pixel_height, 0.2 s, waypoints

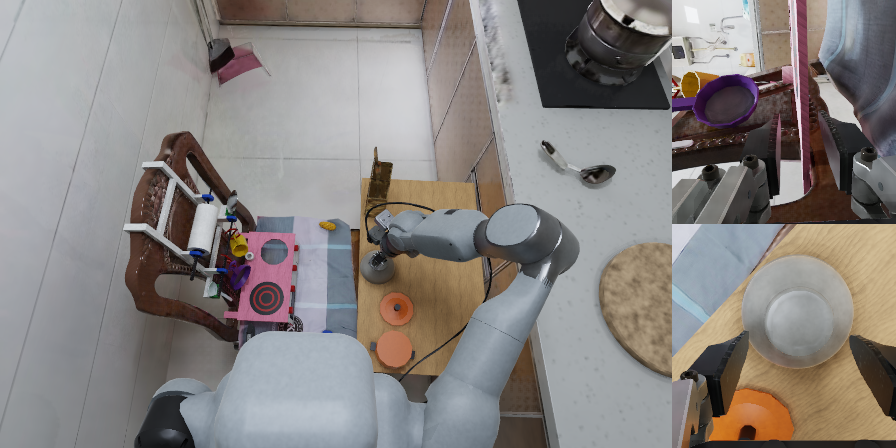R 146 1231 430, -8 99 9, 74 0 68, 68. L -251 1318 242, -6 -1 100, 0 100 1, 24. Camera 1420, 1 91 41, 100 -1 0

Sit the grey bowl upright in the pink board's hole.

R380260172498498499501 L251333101499501500501
